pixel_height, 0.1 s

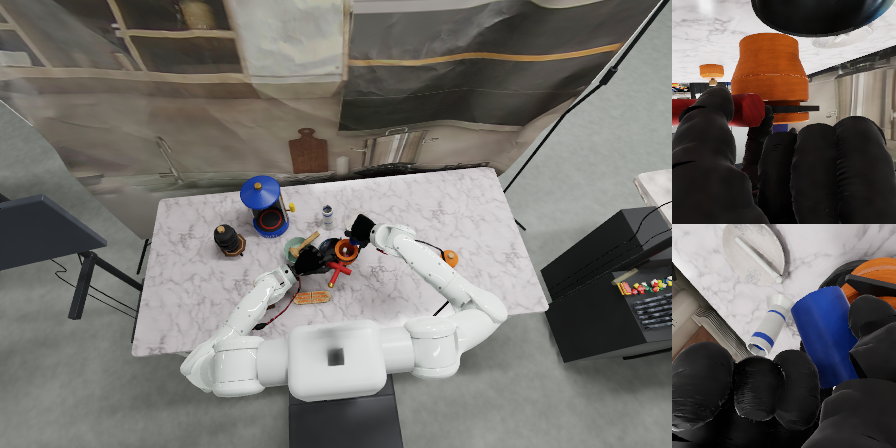R 51 1181 582, -14 98 -10, 58 0 -81, 34, tips -2 -135 202, -9 -170 190, -12 -132 120, 20 -127 119, 24 -145 107. L -48 1224 502, 79 61 -6, 37 -40 84, 20, tips -10 141 207, -4 164 191, -15 134 118, 3 130 109, 11 131 104. Camera 1367, -2 88 48, 100 3 0

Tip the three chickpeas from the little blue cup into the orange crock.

R357239188500500500466t499499500i500500500 L331264143500500500480t500500500i500501500
